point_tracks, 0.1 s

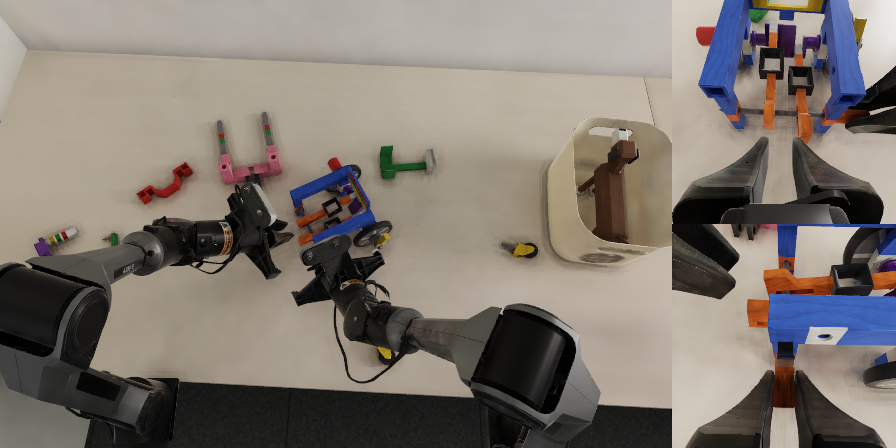R -17 69 873, -29 -31 90, 90 -41 15, 14. L -94 14 862, 62 -5 78, 48 81 -32, 17. Camera 878, 0 -37 -93
0: (347.8, 291.2, 0.764)
1: (318.4, 266.2, 0.870)
2: (335.2, 258.3, 0.875)
10: (229.7, 236.7, 0.767)
11: (287.6, 240.4, 0.855)
12: (278.3, 223.3, 0.868)

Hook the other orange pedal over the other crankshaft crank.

0: (347.8, 291.2, 0.764)
1: (321.8, 264.6, 0.871)
2: (331.8, 259.9, 0.874)
